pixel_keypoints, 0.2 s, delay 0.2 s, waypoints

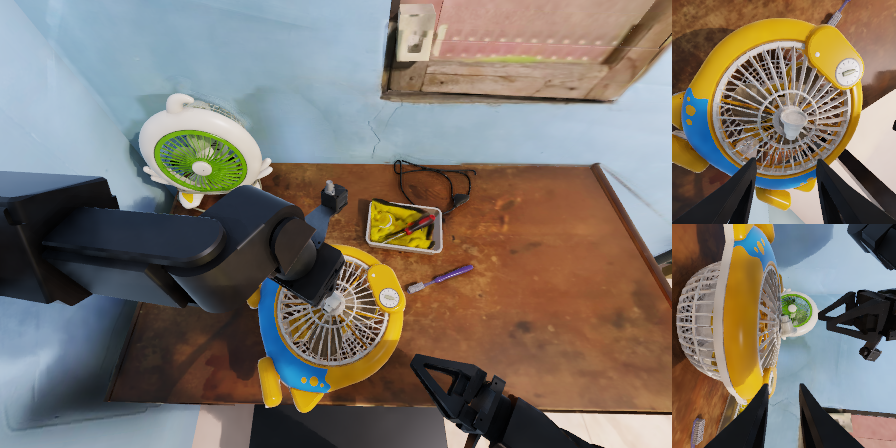R 119 199 422, -80 -44 41, -11 -56 -82, 23. L -28 82 424, 25 48 84, 81 37 -45, 45. Base. Camera 623, -1 -51 -86

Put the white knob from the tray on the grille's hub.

R669801504581713506584706497 L440518466496590476459554481 B500500500
